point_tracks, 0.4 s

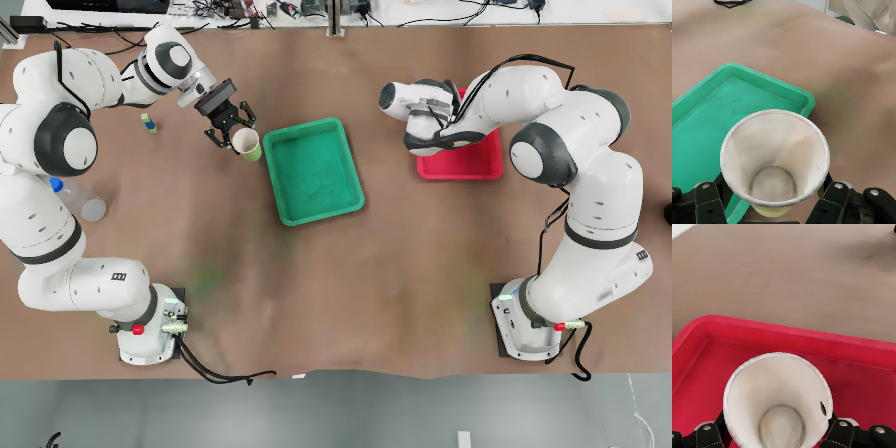R 385 -301 1337, 73 7 68, 23 91 -35, 69. L -254 -226 1226, 53 71 45, -71 67 -23, 68. Camera 1245, -2 -32 -95
0: (437.9, 117.5, 1.256)
1: (455.3, 115.0, 1.352)
2: (464.8, 138.9, 1.322)
10: (219.0, 109.4, 1.172)
11: (235.0, 154.4, 1.216)
12: (258.2, 135.0, 1.236)

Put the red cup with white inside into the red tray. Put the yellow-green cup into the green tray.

0: (435.3, 120.0, 1.278)
1: (452.5, 116.1, 1.374)
2: (461.8, 139.8, 1.346)
10: (276.1, 114.8, 1.203)
11: (283.6, 159.9, 1.247)
12: (309.1, 144.3, 1.262)
